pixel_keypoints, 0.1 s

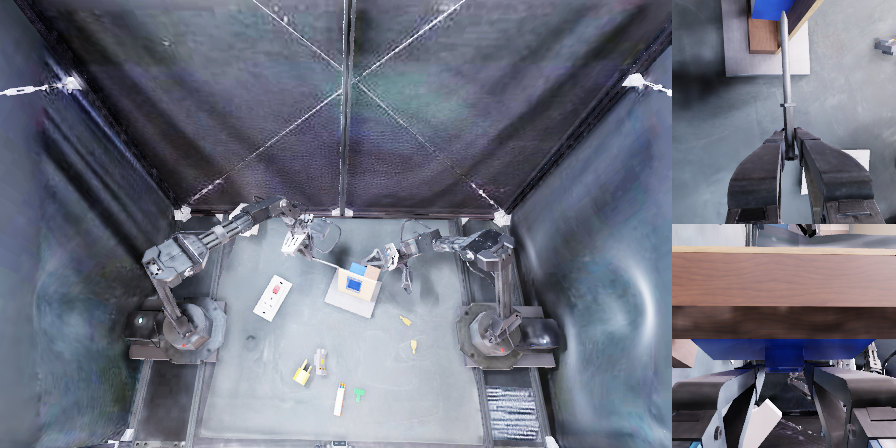R 77 134 1179, -92 34 -21, 3 -44 -90, 30. L -81 99 1169, 37 72 58, -34 69 -64, 7. Camera 1251, 1 -44 -90

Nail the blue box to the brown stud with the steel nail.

R558543500524566489525562512 L462506499477550502479544497
